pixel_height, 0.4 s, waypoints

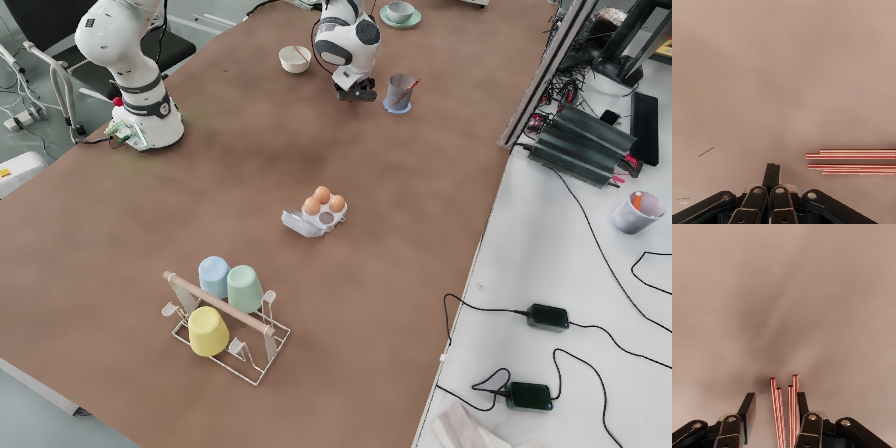R 107 851 1161, -4 90 44, -100 -1 -7, 39. L 83 841 1308, -1 100 6, 8 6 -100, 0. Camera 871, 5 82 58, 100 -6 0

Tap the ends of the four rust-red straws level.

R349093022500500500499 L345070026500500500500
